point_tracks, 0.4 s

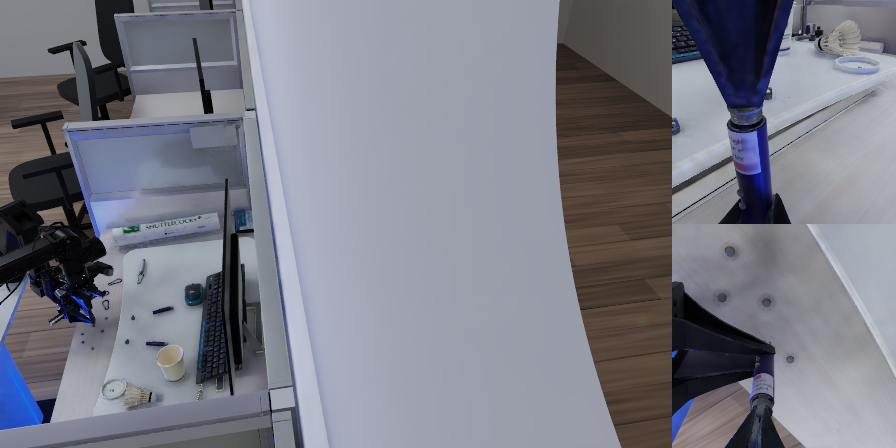R -737 240 1624, -2 81 59, 90 27 -35, 3. L -742 289 1667, 81 42 -41, -58 48 -66, 12. Camera 1305, 0 -80 -60
0: (76.0, 274.7, 1.553)
1: (83.8, 304.0, 1.628)
2: (89.5, 306.5, 1.620)
10: (67.1, 300.6, 1.716)
11: (86.8, 322.5, 1.657)
12: (95.8, 316.3, 1.678)

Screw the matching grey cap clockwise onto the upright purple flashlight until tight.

0: (77.3, 277.6, 1.559)
1: (85.6, 306.6, 1.634)
2: (90.4, 309.0, 1.627)
10: (67.3, 300.6, 1.716)
11: (88.7, 321.3, 1.661)
12: (94.5, 317.3, 1.674)
